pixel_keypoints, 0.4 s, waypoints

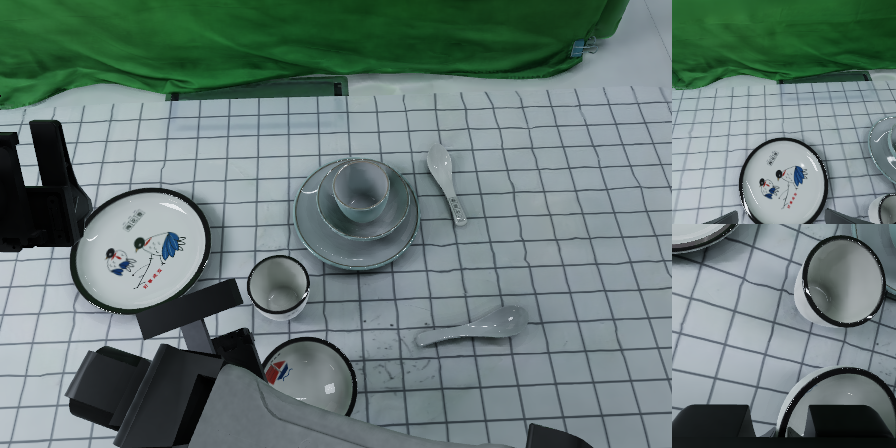R -80 204 583, 8 5 100, 93 -35 -5, 8. L -273 -14 495, 1 -37 93, 100 0 -1, 74. Camera 676, 0 -45 -89

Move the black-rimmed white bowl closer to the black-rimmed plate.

R399834539420785530437776530 L133561500260478500161477500
